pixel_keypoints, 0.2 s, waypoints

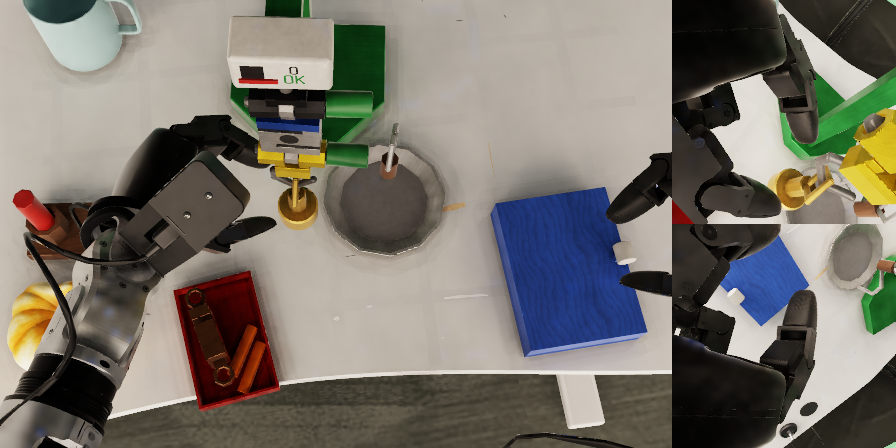R 217 16 625, -71 30 64, -8 -93 35, 38, tips 2 58 132, 0 107 127, -44 44 62. L -64 -28 709, 75 13 65, 7 96 -28, 43, tips 14 -54 132, 14 -104 135, -33 -36 59. Camera 777, 0 -35 -94

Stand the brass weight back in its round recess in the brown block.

R906453501800593498783471502t500501500i500499500m500500500 L295411503427505500423390502t500499500i500501500
